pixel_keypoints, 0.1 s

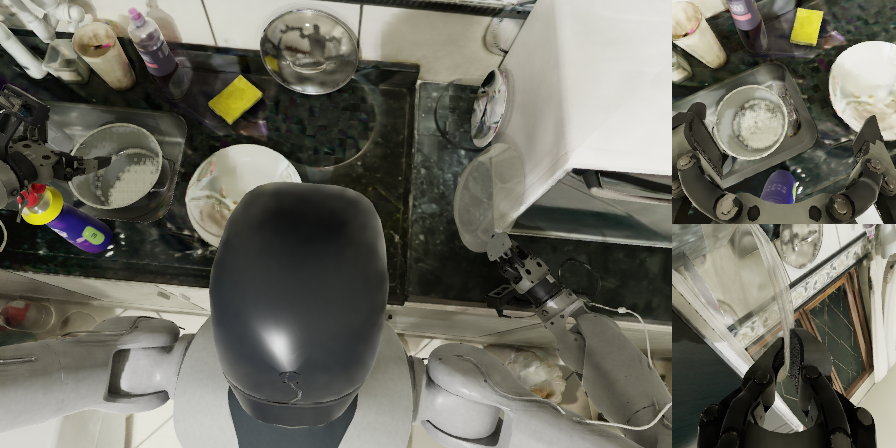R 314 28 893, -55 -75 36, -77 30 -56, 4. L -458 -148 819, 37 -51 78, 87 48 -10, 120. Camera 1008, 1 -30 -95

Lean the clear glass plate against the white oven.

R701594502661519500655524503 L187419500280406500215350501
